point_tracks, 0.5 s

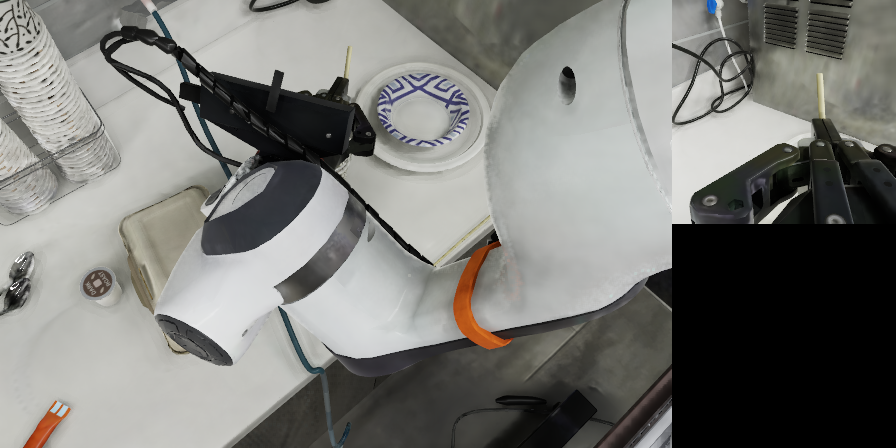R 4 -152 643, 32 -71 63, 95 28 -17, 3. Camera 777, -1 -46 -89
0: (301.8, 157.2, 0.567)
1: (329.9, 87.8, 0.645)
2: (349.5, 92.8, 0.641)

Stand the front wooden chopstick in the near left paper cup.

0: (298.1, 197.2, 0.610)
1: (326.4, 125.7, 0.685)
2: (342.4, 130.0, 0.681)
